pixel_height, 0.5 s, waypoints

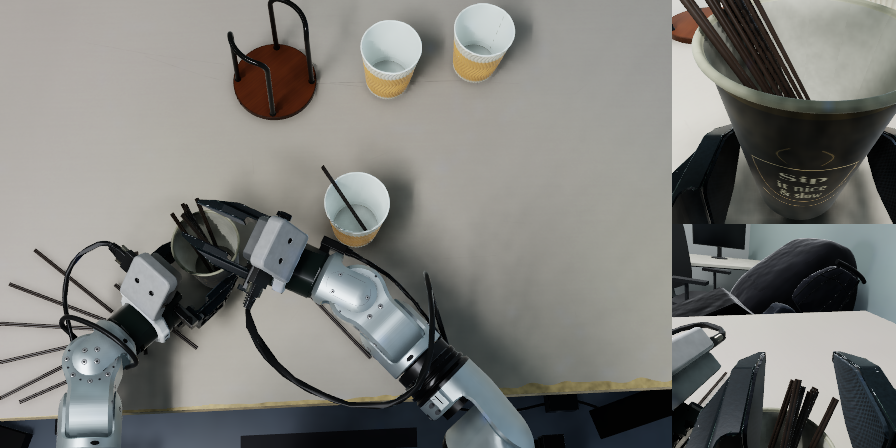R -134 790 271, -91 -9 40, 41 -14 90, 32. L -139 898 265, 63 26 73, 76 -1 -65, 61. Camera 939, 0 95 32, 100 0 0

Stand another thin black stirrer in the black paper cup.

R212240164536474478499 L211259041500500500497
